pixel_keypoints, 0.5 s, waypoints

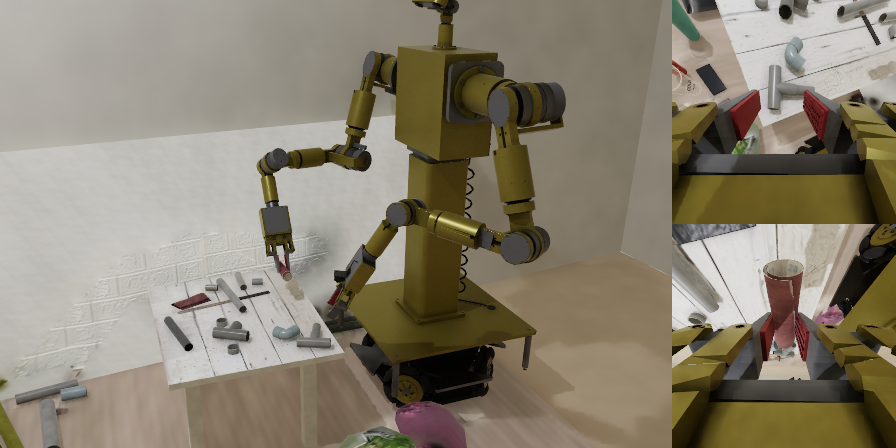R -171 140 2044, 19 96 -22, 94 -11 32, 22. L -9 232 1744, -48 74 48, 4 -52 85, 48. Camera 945, 0 -94 -34

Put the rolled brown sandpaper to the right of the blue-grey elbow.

R437545470431602473442601466 L518580500497612502496638498
